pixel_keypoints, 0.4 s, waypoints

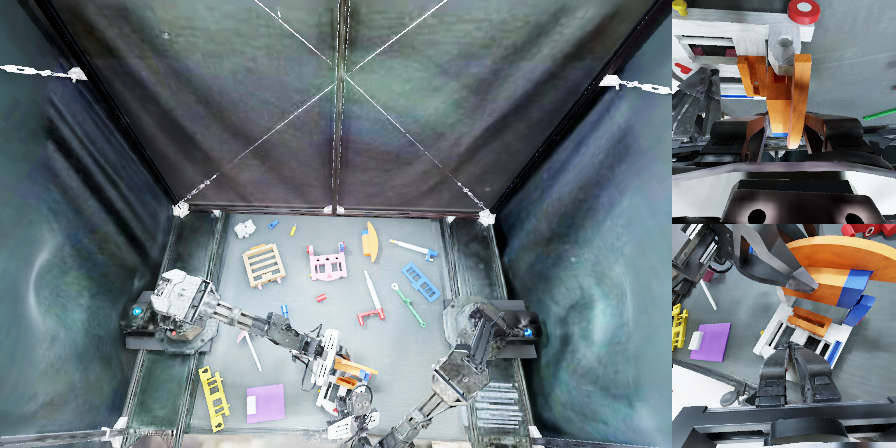R 10 518 1058, -38 -30 88, 92 -4 38, 0. L 37 423 1052, 60 52 61, 28 -85 45, 28. Camera 1215, 2 -47 -88

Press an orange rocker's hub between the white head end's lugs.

R520811497500763498506761498 L487696497514708491511719503
